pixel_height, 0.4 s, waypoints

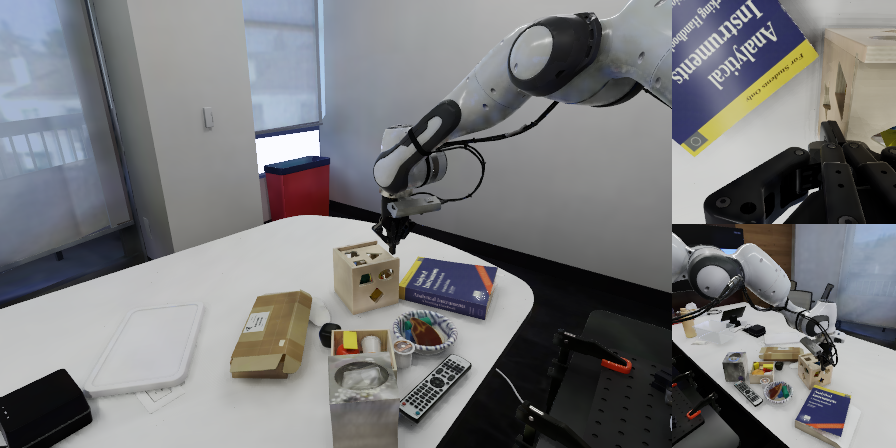R 145 479 1000, -3 100 6, -93 0 -37, 0. Camera 616, -1 37 93, 100 3 0

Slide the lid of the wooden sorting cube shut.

R403231195501500499540
